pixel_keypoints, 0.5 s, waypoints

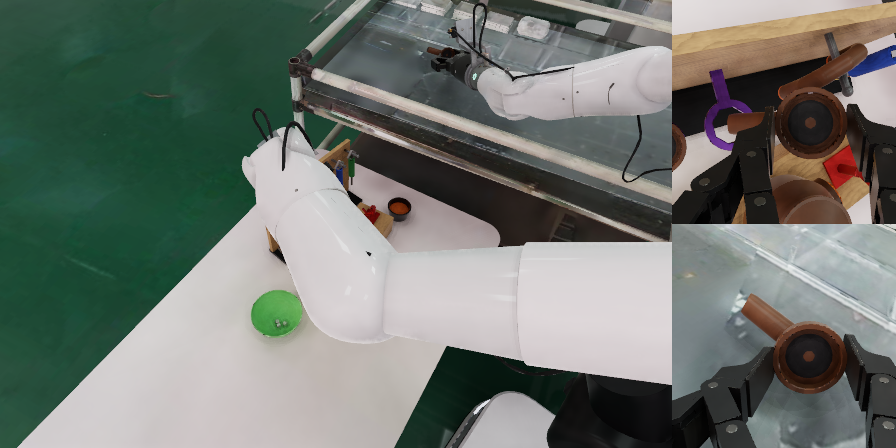R 308 -464 1231, -11 -52 85, 98 -21 0, 40. L -51 -76 970, 5 -1 100, 76 -64 -4, 40. Camera 928, 0 -61 -79

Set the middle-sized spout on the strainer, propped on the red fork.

R625263500601251500620247500 L469459528485453525467475525
